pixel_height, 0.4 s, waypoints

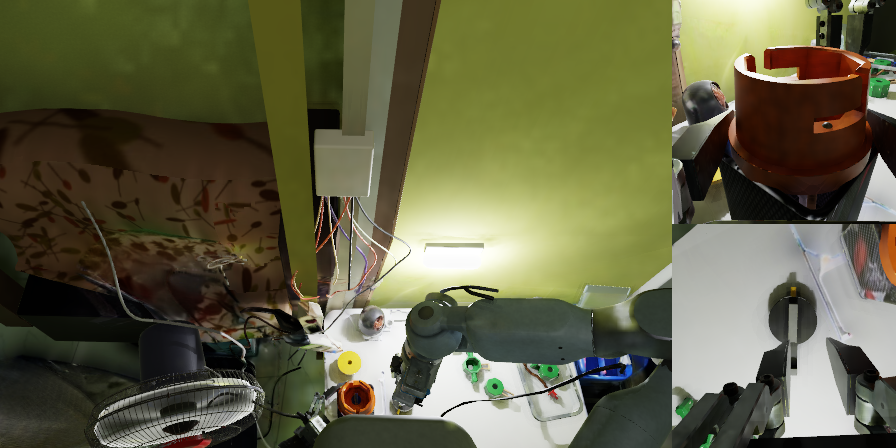R 153 1188 276, -6 99 -9, -93 -3 35, 26. L 52 1190 252, 75 8 65, 65 0 -76, 82. Camera 1300, 0 87 49, 100 0 0

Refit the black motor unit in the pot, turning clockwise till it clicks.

R407388088495507500501 L358398110500500501459
